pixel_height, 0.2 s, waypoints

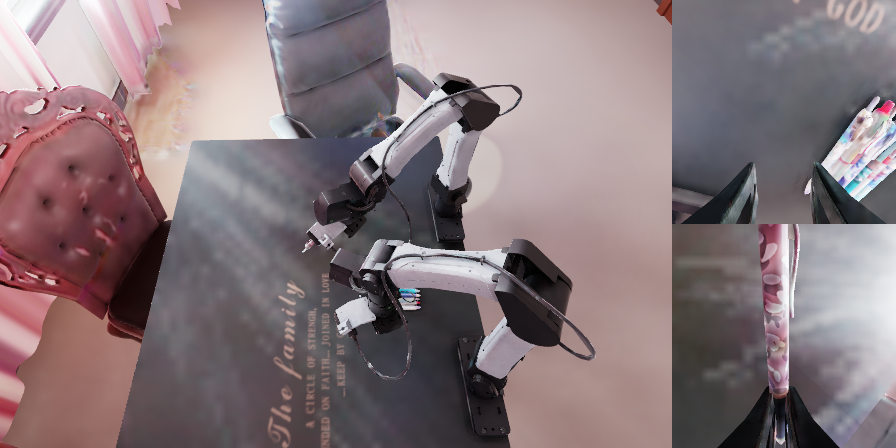R -13 866 606, -39 88 28, -69 -48 54, 10. L 105 871 346, 11 99 -3, -36 6 93, 36. Camera 948, 0 82 57, 100 0 0

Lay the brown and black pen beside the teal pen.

R333222084513491517494 L380325100501484496499
